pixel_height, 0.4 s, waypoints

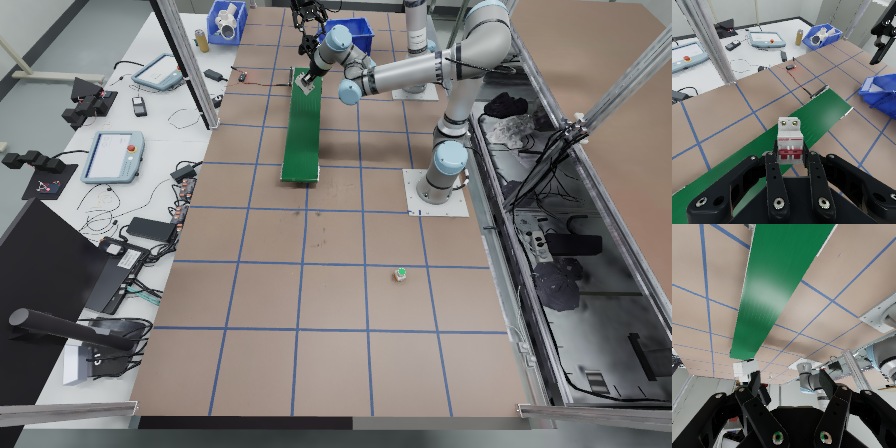R -62 704 1353, 32 73 -60, 88 -1 47, 89. L -86 764 1125, -40 81 43, 61 -11 78, 37. Camera 1037, 3 86 50, 100 -4 0

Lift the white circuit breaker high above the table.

R315036334 L321053303509543524463
